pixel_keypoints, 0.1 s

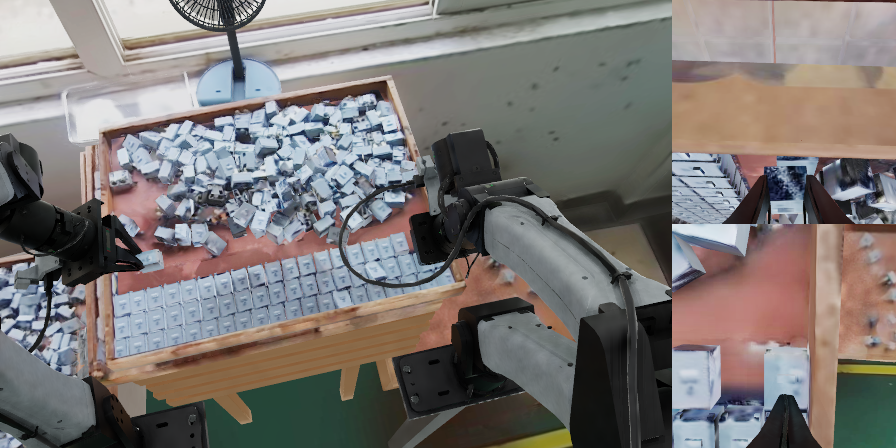R 144 25 789, -9 16 98, 97 -19 12, 0. L -285 50 759, 45 33 83, -25 -84 48, 19. Camera 737, 1 -47 -88

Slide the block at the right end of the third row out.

R622504508590523507603519507 L222511502297537499298562508
